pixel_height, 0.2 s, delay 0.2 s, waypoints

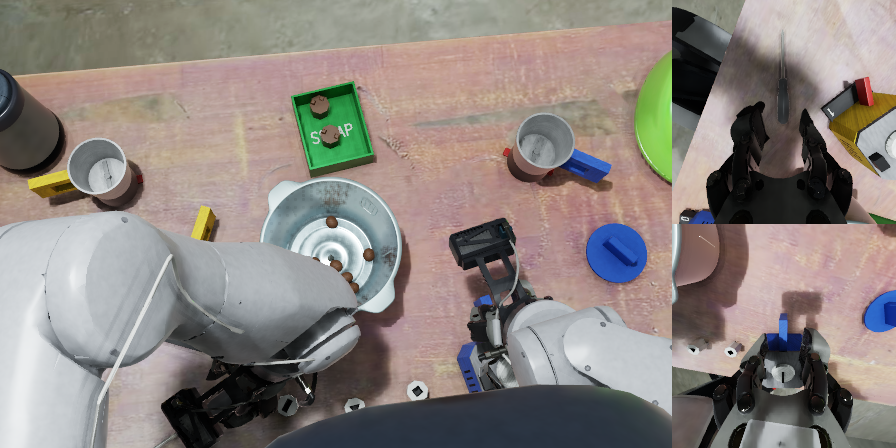R 198 989 113, -10 95 30, 95 -1 33, 45. L -135 1019 11, -43 85 -31, -58 0 81, 43. Camera 1082, 0 98 22, 100 0 0

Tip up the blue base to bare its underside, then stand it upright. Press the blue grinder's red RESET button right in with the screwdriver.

R495309092500500501501 L228393064500500500501
